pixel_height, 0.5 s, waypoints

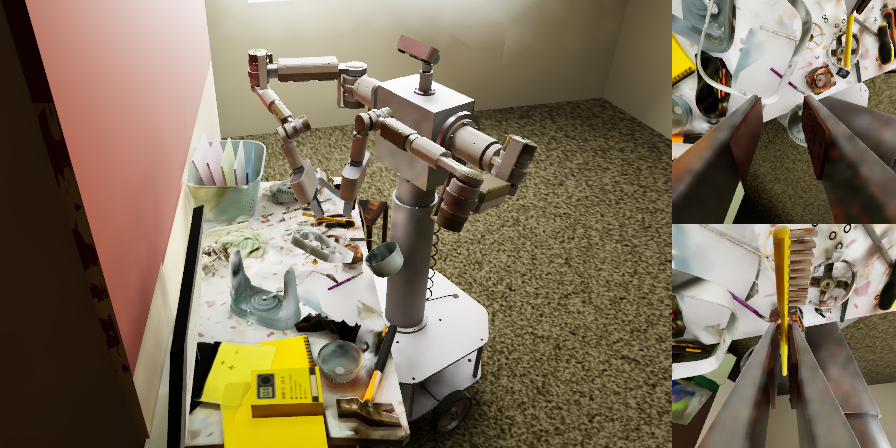R -55 1081 1640, 37 93 -7, 16 2 99, 6. L 39 971 1498, -11 99 10, 29 -6 95, 30. Camera 1289, 0 56 83, 100 0 0

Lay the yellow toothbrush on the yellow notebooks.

R323205263498541490494 L340202295497526510498
